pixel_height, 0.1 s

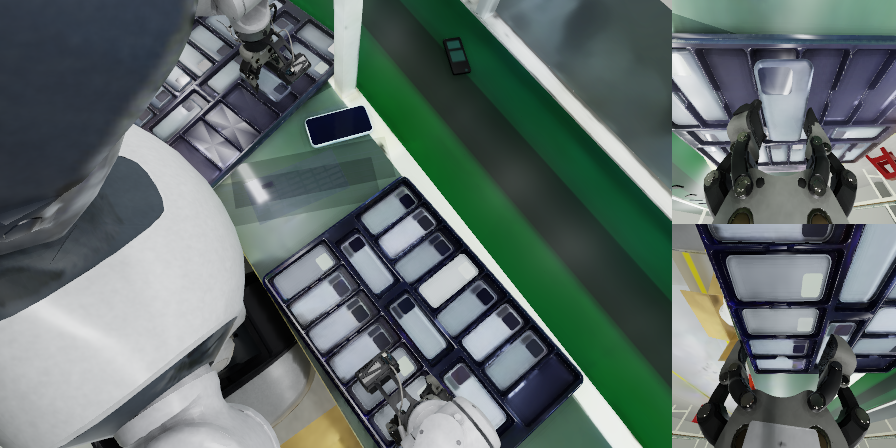R 139 791 -103, -1 100 5, 79 -2 61, 105. L -172 818 616, 1 100 -7, -64 -4 -77, 53. Camera 889, 0 96 30, 100 0 0

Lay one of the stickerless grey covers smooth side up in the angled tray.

R412410092498499500499 L266078069505501501487
